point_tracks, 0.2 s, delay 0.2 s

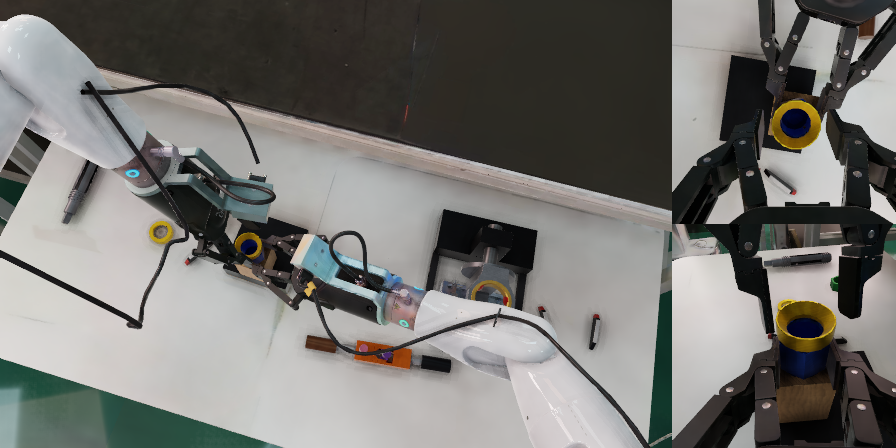R -126 46 848, -85 -25 46, 42 -85 32, 35. L -133 28 815, 33 39 86, -15 92 -36, 51. Camera 931, 0 -35 -94
0: (319.7, 275.8, 0.793)
1: (247.7, 268.6, 0.839)
2: (264.0, 238.5, 0.857)
10: (206.2, 210.1, 0.712)
11: (243.5, 264.9, 0.803)
12: (253.4, 221.1, 0.828)

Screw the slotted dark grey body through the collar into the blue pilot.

0: (319.7, 275.9, 0.793)
1: (253.0, 258.9, 0.845)
2: (258.9, 247.9, 0.851)
10: (198.5, 205.6, 0.696)
11: (237.2, 262.6, 0.786)
12: (247.7, 217.4, 0.812)
